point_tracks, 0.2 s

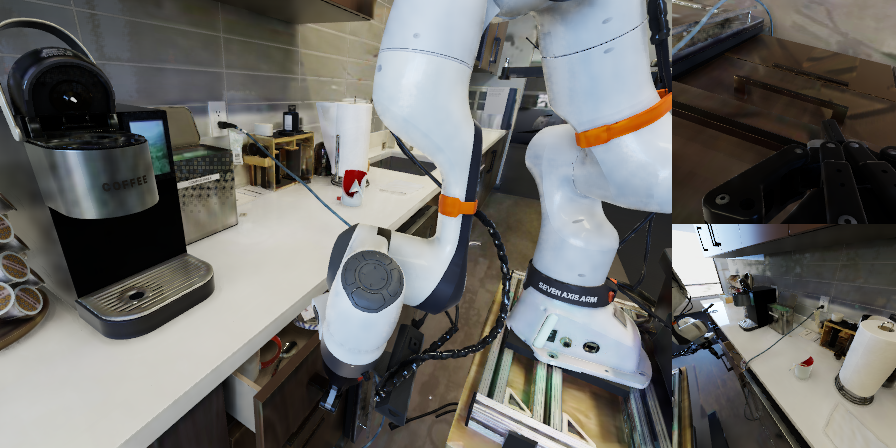R 4 299 591, -10 71 70, -41 61 -68, 0. Camera 590, 6 -91 -40
0: (345.7, 360.7, 0.507)
1: (340.2, 382.5, 0.598)
2: (335.7, 392.9, 0.585)

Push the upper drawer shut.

0: (319.0, 351.2, 0.531)
1: (315.8, 369.9, 0.626)
2: (311.1, 379.8, 0.613)
